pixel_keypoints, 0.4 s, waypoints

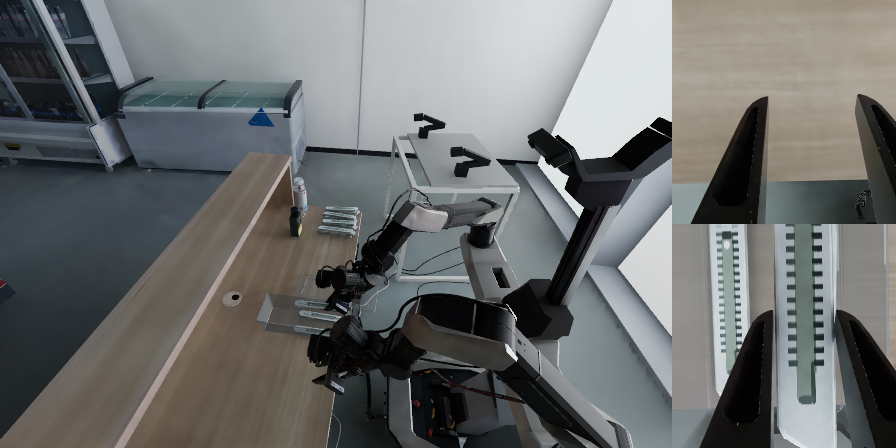R -24 247 919, -61 55 57, 16 -61 77, 22. L -44 356 721, -70 47 53, 17 -62 77, 33. Camera 864, 0 -78 -62

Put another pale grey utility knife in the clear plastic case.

R517601494492630503492622485 L519704500484703504480740496
